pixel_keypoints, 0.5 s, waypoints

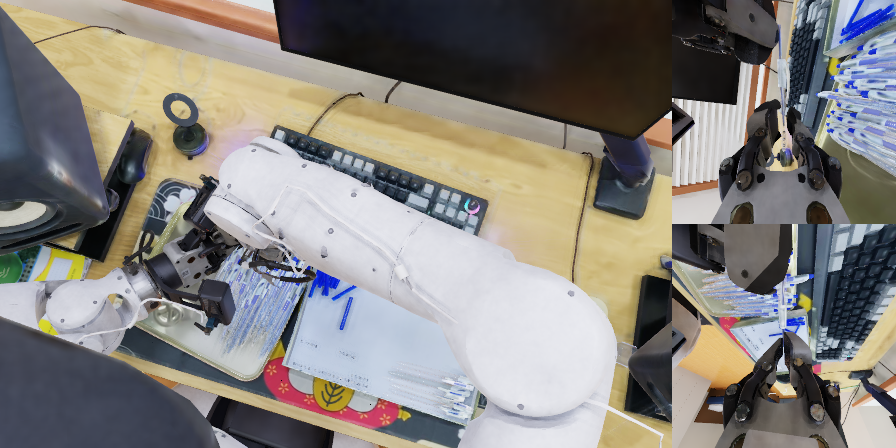R -71 36 839, 2 28 96, 49 -84 23, 1. L -146 11 878, 80 -48 37, 4 65 76, 8. Camera 958, 0 -27 -96

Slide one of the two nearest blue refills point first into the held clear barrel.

R437501505444543505450529503 L334571500406518497403505504
